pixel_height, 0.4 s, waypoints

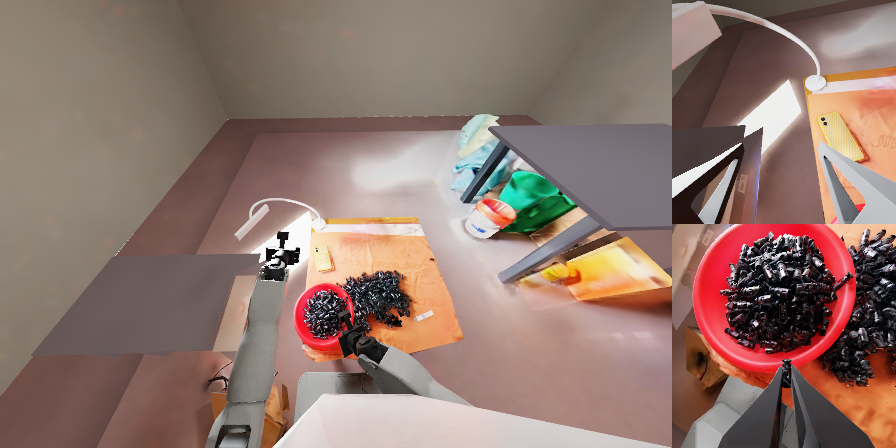R 32 857 137, -31 88 37, 89 13 45, 10. L -228 714 447, -9 58 81, 99 15 0, 89. Base. Camera 938, 0 77 64, 100 0 0

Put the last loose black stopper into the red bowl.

R331333079497483503490 B500500500
